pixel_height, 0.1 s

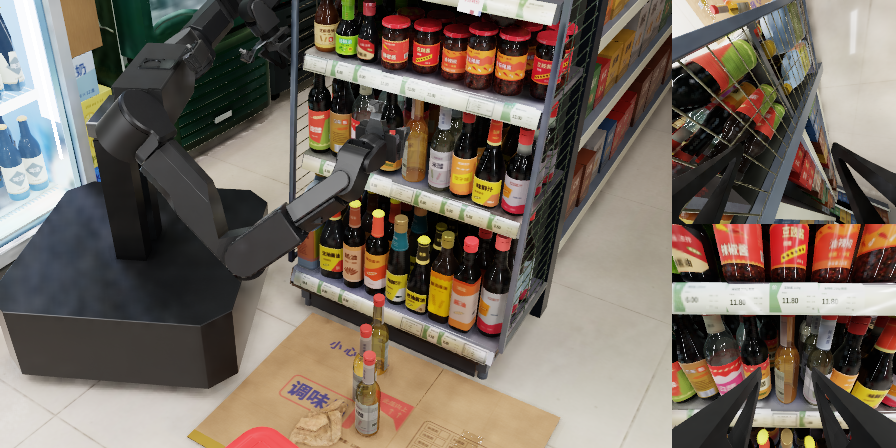R 133 801 1552, 53 0 84, 84 -1 -53, 57. L -120 805 1933, 55 83 -7, -50 39 77, 99. Camera 1467, 0 56 83, 100 0 0

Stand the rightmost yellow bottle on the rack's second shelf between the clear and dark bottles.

R394131665500501500501
